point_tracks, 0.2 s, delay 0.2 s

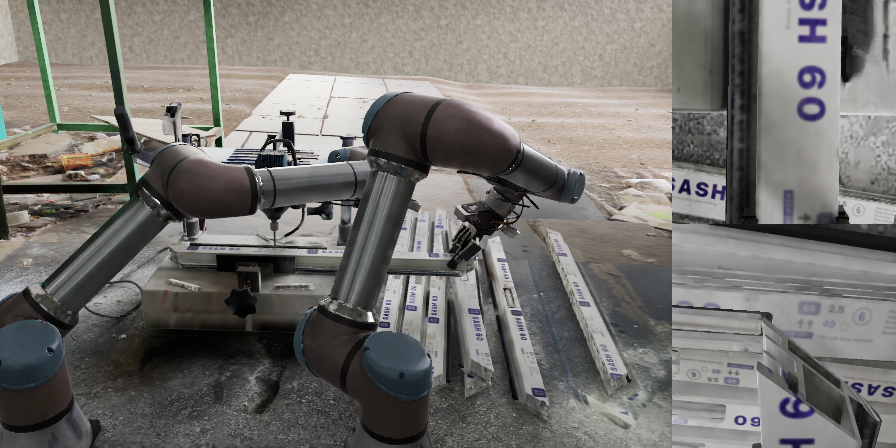R 299 95 1449, -56 77 31, -3 36 -93, 41. L 125 84 1451, 0 93 37, 3 -37 93, 41. Camera 772, 1 -93 -37
0: (480.2, 225.3, 1.411)
1: (448.8, 255.6, 1.478)
2: (452.7, 265.6, 1.421)
10: (385.5, 213.3, 1.407)
11: (383.2, 251.4, 1.480)
12: (384.4, 261.4, 1.423)

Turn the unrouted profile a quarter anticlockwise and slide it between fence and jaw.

0: (469.2, 224.8, 1.412)
1: (438.8, 257.9, 1.460)
2: (440.0, 261.4, 1.440)
10: (380.6, 212.7, 1.407)
11: (372.2, 253.4, 1.462)
12: (372.5, 256.9, 1.442)
